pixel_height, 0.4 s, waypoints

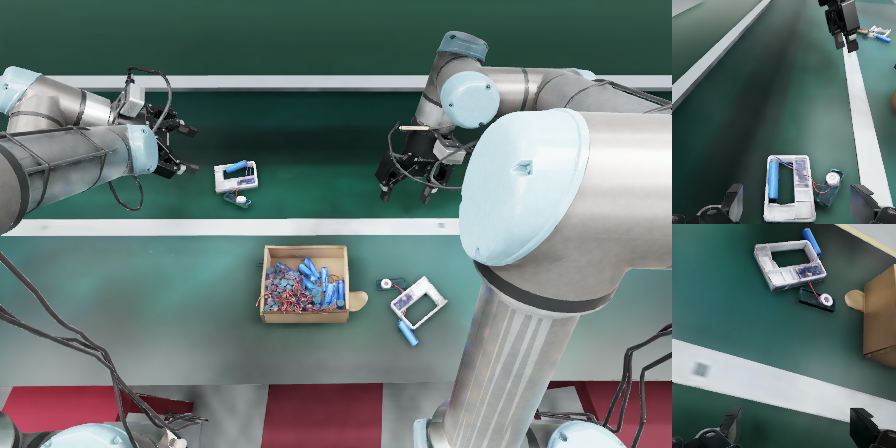R 136 818 484, -24 87 -42, -92 -34 -19, 87. L -271 764 563, 73 68 12, 18 -2 -98, 87. Camera 869, 0 88 47, 100 0 0

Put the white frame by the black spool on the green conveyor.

R443256052457581487501 L196152106500500500501
